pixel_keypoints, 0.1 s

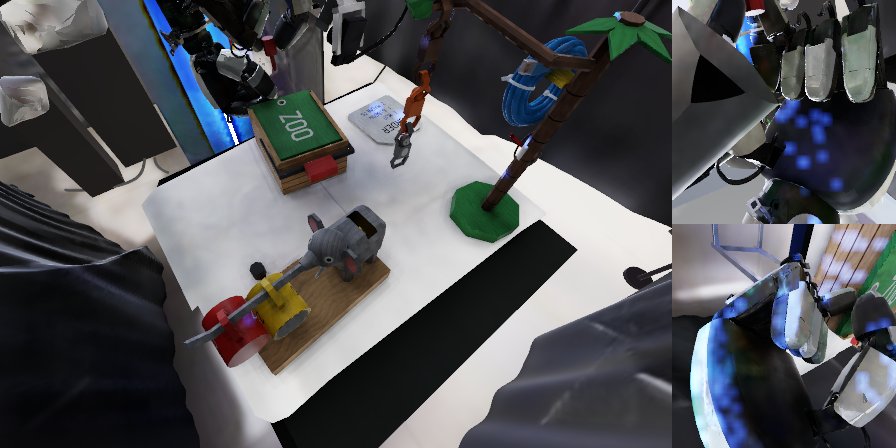R -112 -215 521, 82 54 -19, 11 -47 -88, 0, tips 16 84 73, 15 58 76, 15 73 13, 34 72 4, 50 73 -9. L -89 -240 402, -8 -16 98, -99 16 -5, 13, tips 36 -94 65, 34 -53 67, 19 -73 9, 32 -72 -5, 47 -70 -19. Camera 402, 2 -52 -85

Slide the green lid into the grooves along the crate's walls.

R386266498437322496436308496t500501500i500500500l500500500 L416150499426231500441228499t500500500i500500500
